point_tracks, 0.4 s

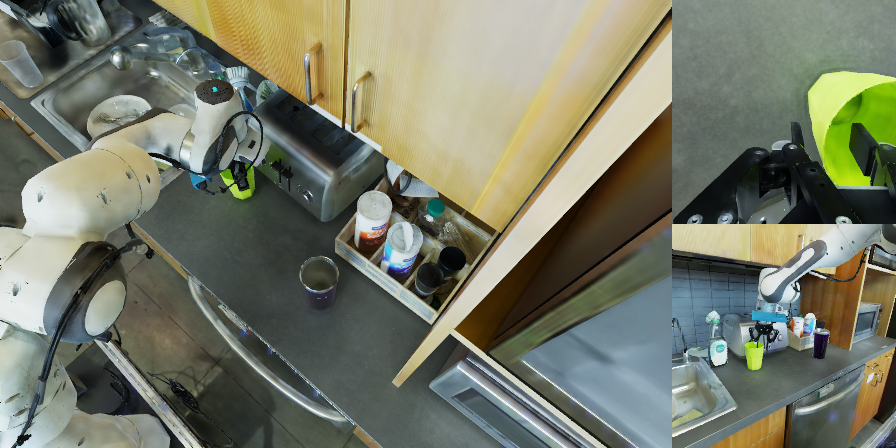R -241 -112 1133, -5 39 92, -34 -87 35, 40. Camera 1181, 1 -46 -89
0: (233.5, 154.8, 1.023)
1: (244.4, 190.0, 1.122)
2: (238.2, 170.2, 1.144)

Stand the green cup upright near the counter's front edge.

0: (232.5, 157.1, 1.025)
1: (243.6, 191.7, 1.125)
2: (237.4, 172.1, 1.146)
